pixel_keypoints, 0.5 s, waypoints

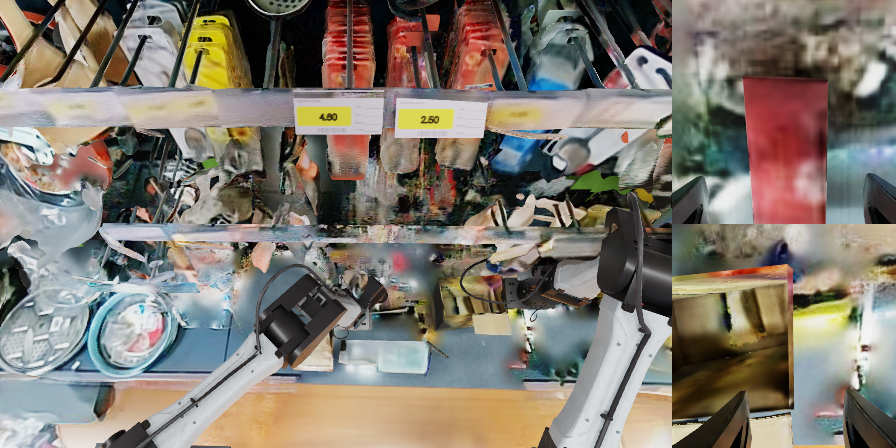R 422 169 953, 4 23 97, 100 1 -5, 47. L 33 258 1112, -1 27 96, 100 3 0, 75. Camera 1131, -2 -48 -88

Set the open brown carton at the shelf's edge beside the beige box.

R699603499663608499689608500 L508624430530624436490623441
